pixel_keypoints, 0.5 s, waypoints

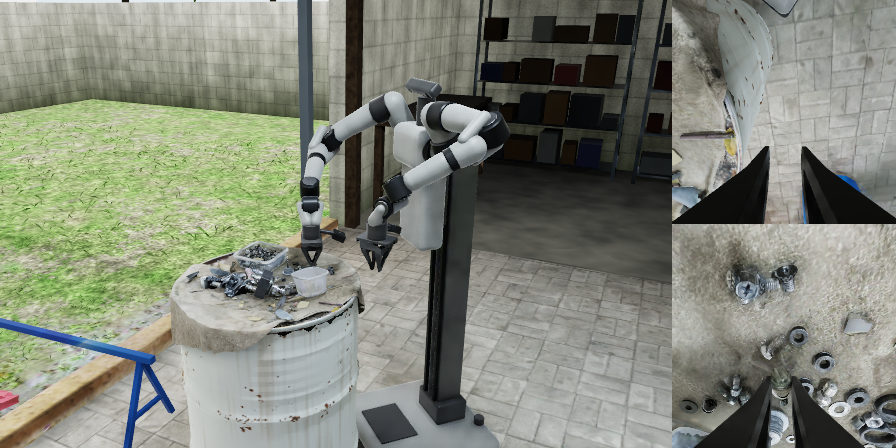R -77 125 1927, 1 93 36, 6 36 -93, 13. L 115 122 1685, 0 94 33, 83 19 -53, 21. Camera 823, 0 -94 -34

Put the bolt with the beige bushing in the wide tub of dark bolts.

R443464507444515503445517509 L541505500545565502535561499
